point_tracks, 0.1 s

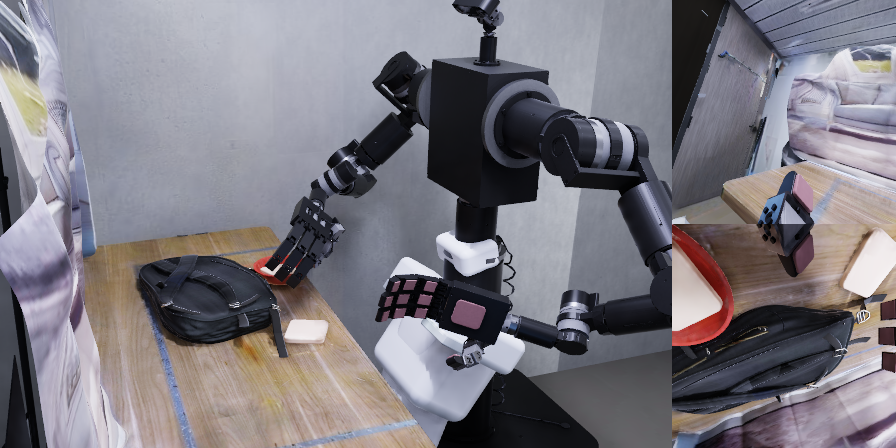R -107 118 2014, 30 93 -20, -76 10 -64, 109, tips -33 86 166, 44 202 221, 39 229 196, 41 248 165. L 223 255 1529, -74 67 -5, 57 67 47, 122, tips -34 -91 164, 69 -223 214, 64 -250 188, 62 -267 155. Camera 915, 0 -94 -34
0: (284.8, 226.3, 2.039)
1: (315.3, 263.6, 2.055)
2: (278.3, 270.1, 1.973)
3: (-0.033, 0.086, 0.166)
4: (0.044, 0.202, 0.221)
5: (0.039, 0.229, 0.196)
6: (0.041, 0.248, 0.165)
10: (484.3, 307.2, 1.535)
11: (459.1, 365.2, 1.563)
12: (425.0, 325.1, 1.496)
13: (-0.034, -0.091, 0.164)
14: (0.069, -0.223, 0.214)
15: (0.064, -0.250, 0.188)
16: (0.062, -0.267, 0.155)

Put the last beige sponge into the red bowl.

0: (283.6, 233.9, 1.982)
1: (316.5, 270.0, 2.013)
2: (282.3, 279.7, 1.914)
3: (-0.034, 0.086, 0.166)
4: (0.055, 0.206, 0.223)
5: (0.051, 0.233, 0.199)
6: (0.052, 0.253, 0.167)
